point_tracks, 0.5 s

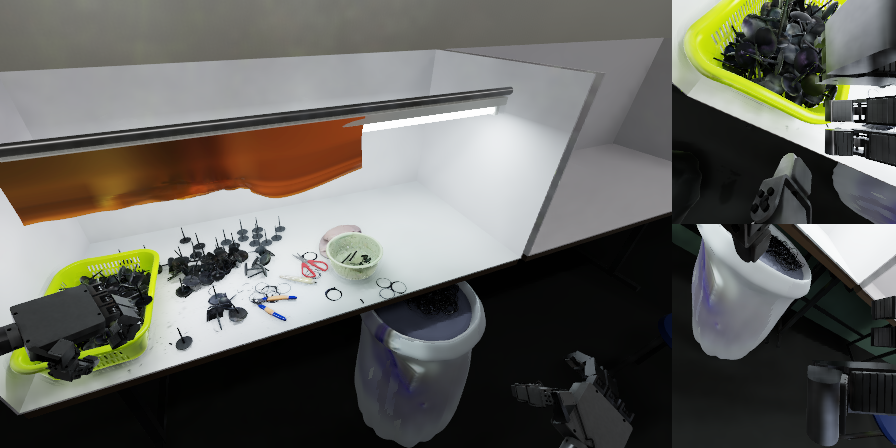R 452 351 683, -18 16 97, -98 6 -19, 124, tips -61 -28 152, -103 -169 146, -78 -190 142, -6 -90 64. L -455 247 630, -12 86 50, 25 -46 85, 28, tips -57 89 122, -59 122 118, -36 148 125, -11 105 32. Base. Head 0 34. Camera 689, -1 -83 -56
0: (603.8, 411.3, 0.566)
1: (576.0, 383.1, 0.697)
2: (518.6, 393.8, 0.669)
3: (-0.061, -0.028, 0.152)
4: (-0.103, -0.169, 0.146)
5: (-0.078, -0.190, 0.142)
6: (-0.006, -0.090, 0.064)
10: (88.5, 304.8, 0.570)
11: (115.1, 339.9, 0.650)
12: (93.9, 359.5, 0.609)
13: (-0.057, 0.089, 0.122)
14: (-0.059, 0.122, 0.118)
15: (-0.036, 0.148, 0.125)
16: (-0.011, 0.105, 0.032)
base: (0.000, 0.000, 0.000)
head: (0.000, 0.588)

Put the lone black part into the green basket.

0: (603.8, 411.3, 0.566)
1: (576.0, 383.1, 0.697)
2: (518.6, 393.7, 0.669)
3: (-0.060, -0.028, 0.152)
5: (-0.079, -0.190, 0.142)
10: (88.5, 304.7, 0.570)
11: (115.7, 339.3, 0.652)
12: (93.4, 360.0, 0.608)
13: (-0.058, 0.090, 0.122)
14: (-0.059, 0.121, 0.117)
15: (-0.036, 0.147, 0.125)
base: (0.024, -0.008, -0.044)
